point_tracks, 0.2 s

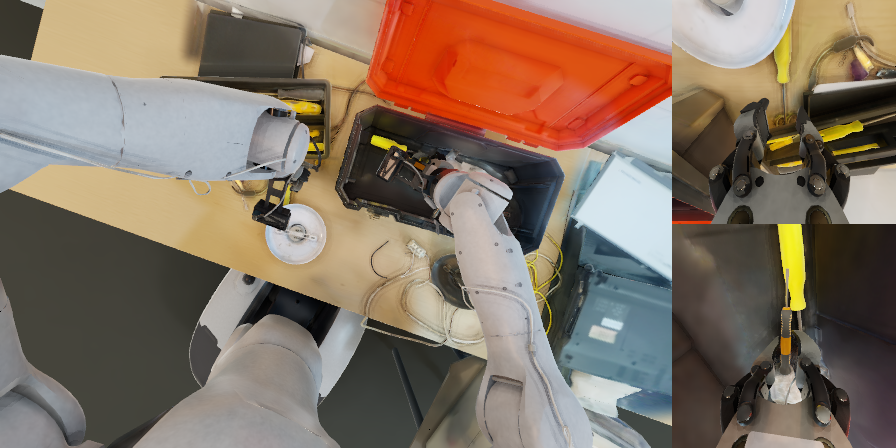R 193 -138 726, -16 -45 88, 43 -83 -35, 12. L -107 -109 686, -4 5 100, -94 -33 -2, 33. Camera 770, -1 10 -100
0: (441.7, 182.1, 0.621)
1: (414.6, 171.2, 0.732)
2: (421.8, 158.9, 0.721)
10: (280.4, 160.7, 0.566)
11: (276.3, 170.6, 0.685)
12: (299.2, 178.7, 0.686)

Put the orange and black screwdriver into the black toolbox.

0: (440.4, 182.0, 0.628)
1: (415.2, 169.3, 0.737)
2: (419.6, 161.7, 0.730)
10: (280.5, 160.7, 0.566)
11: (276.3, 170.6, 0.685)
12: (299.3, 178.8, 0.686)
